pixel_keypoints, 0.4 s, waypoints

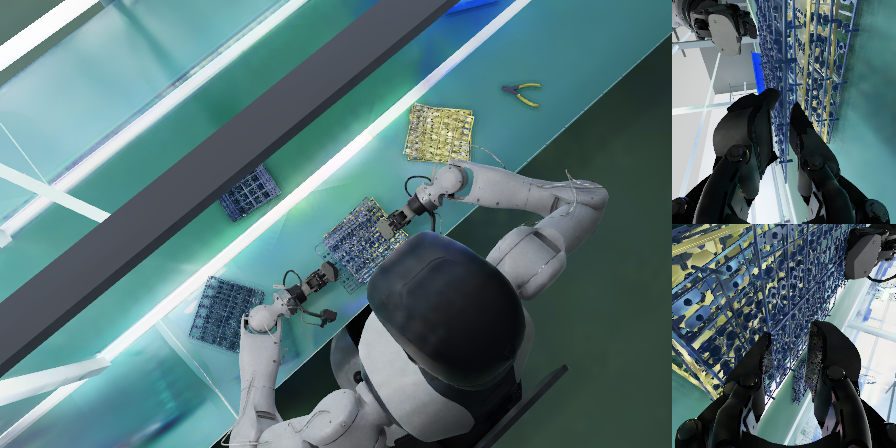R 140 21 1321, -70 59 41, -41 14 -90, 26. L -9 134 1321, 79 -53 31, -18 29 94, 7. Camera 1394, 0 -17 -99

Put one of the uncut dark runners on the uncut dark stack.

R582461490554498494548503488 L463603484496568482498567488
